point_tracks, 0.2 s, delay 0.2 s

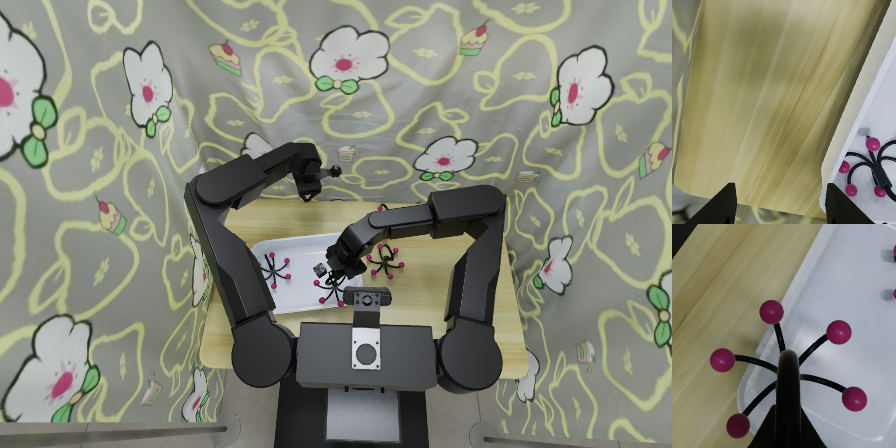R 2 145 1038, -31 64 70, -57 -72 39, 7. L -97 -95 1191, -13 53 84, 30 83 -47, 44. Camera 1209, -1 -47 -89
0: (351.5, 251.1, 0.954)
1: (339.4, 280.4, 1.033)
2: (333.8, 273.0, 1.043)
10: (307.8, 169.2, 1.090)
11: (307.9, 201.9, 1.176)
12: (302.6, 186.0, 1.206)

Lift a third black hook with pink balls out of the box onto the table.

0: (369.9, 251.5, 0.953)
1: (357.7, 280.7, 1.033)
2: (352.7, 275.7, 1.040)
10: (307.9, 169.2, 1.090)
11: (308.0, 202.0, 1.176)
12: (302.6, 185.8, 1.206)
